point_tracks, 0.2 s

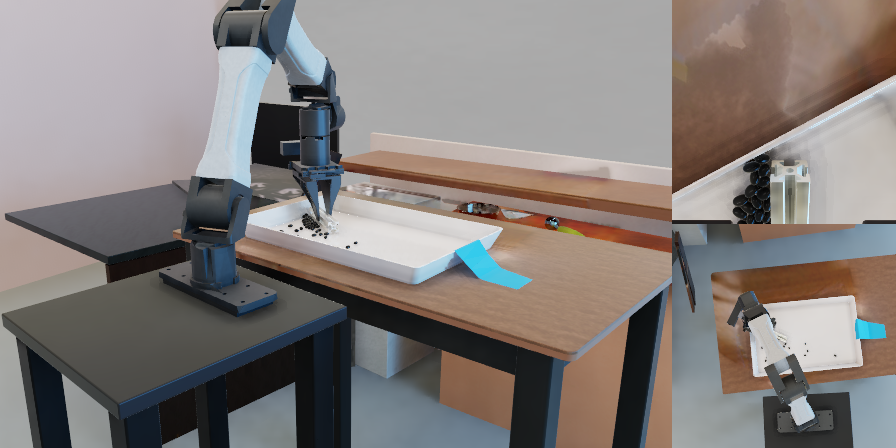R -25 -19 1194, 1 96 27, 95 -10 30, 17. Camera 336, 0 -96 -28
0: (321.9, 151.1, 1.161)
1: (313.7, 215.0, 1.188)
2: (332.2, 213.2, 1.200)

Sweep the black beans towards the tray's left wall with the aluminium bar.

0: (333.5, 140.1, 1.121)
1: (329.6, 205.5, 1.155)
2: (340.3, 204.7, 1.159)
